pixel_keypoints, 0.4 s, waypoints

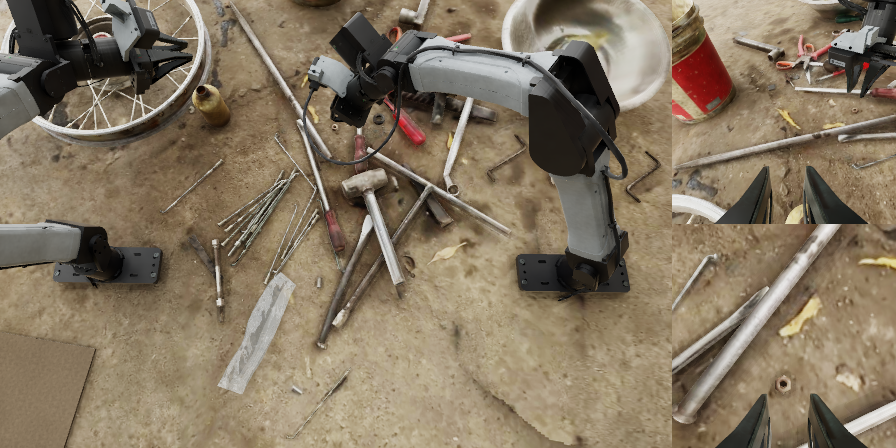R 4 -228 819, -43 9 90, 36 -90 27, 24. L -258 -288 670, 81 -31 50, 39 92 -6, 21. Camera 767, -1 -29 -96

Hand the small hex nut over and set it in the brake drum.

R526318547497361545504338542 L268254500352261500341224500
